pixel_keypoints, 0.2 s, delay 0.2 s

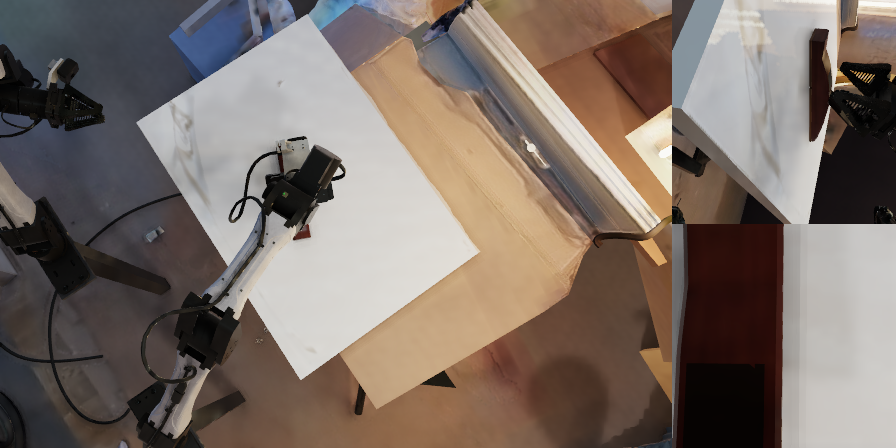R -74 -88 1376, -7 -27 96, 98 -17 2, 77. L -485 -224 1387, 96 14 24, 26 -15 -95, 61. Camera 1406, 0 -18 -98

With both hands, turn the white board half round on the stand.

R460448441433433446486419446 L200320500262326498264346502
